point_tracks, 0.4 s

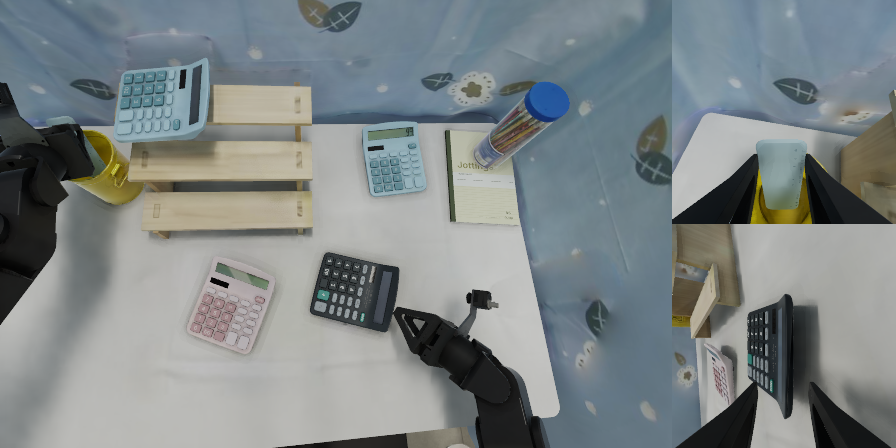R 120 158 590, -62 -39 68, 57 37 73, 39. L -417 -139 526, -25 -63 74, 97 -21 15, 37. Camera 663, 8 -27 -96
0: (467.7, 362.7, 0.508)
1: (398.4, 313.1, 0.568)
2: (413.2, 319.0, 0.612)
10: (31.6, 174.0, 0.438)
11: (83.3, 130.1, 0.531)
12: (43.1, 136.5, 0.522)

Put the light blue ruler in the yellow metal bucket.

0: (467.8, 362.7, 0.508)
1: (398.3, 313.1, 0.568)
2: (413.3, 319.1, 0.612)
10: (49.5, 184.1, 0.462)
11: (94.5, 141.7, 0.556)
12: (60.2, 147.8, 0.549)
